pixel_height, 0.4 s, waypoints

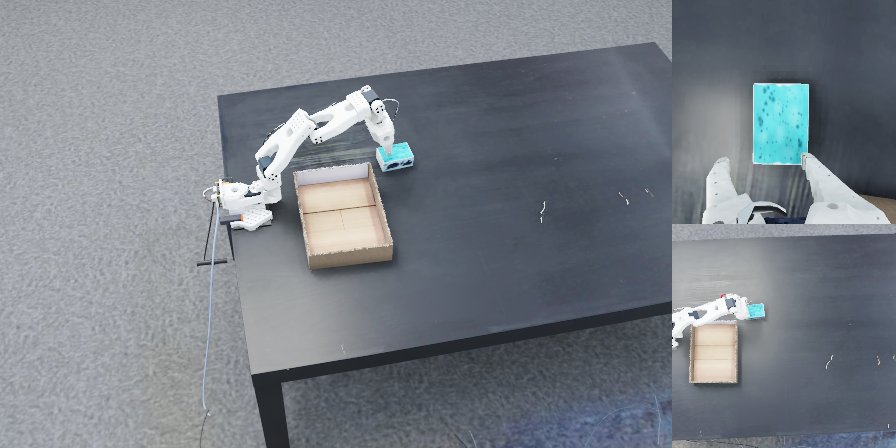R 111 1006 1049, 25 96 11, 29 3 -96, 51. Camera 1066, 0 77 64, 100 0 0

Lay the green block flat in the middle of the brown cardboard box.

R392148061502501494522
